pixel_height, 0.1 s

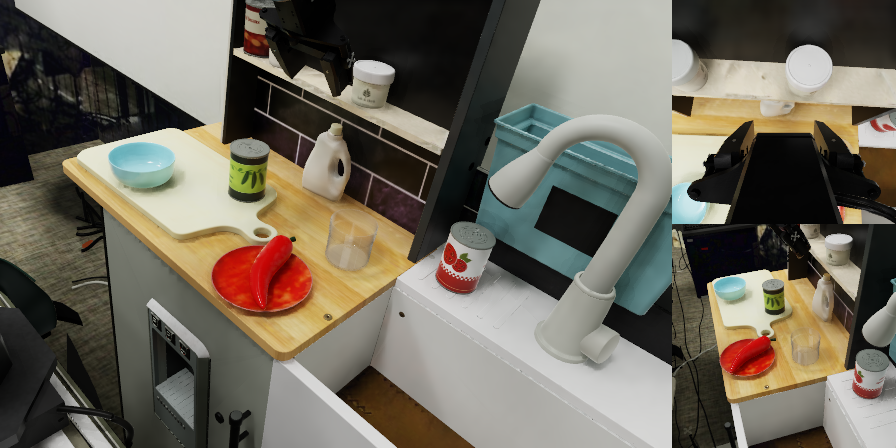R 7 159 500, 35 83 43, 78 -1 -62, 54. Camera 331, 9 56 83, 99 -16 0

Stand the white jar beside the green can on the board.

R351055190500505501502
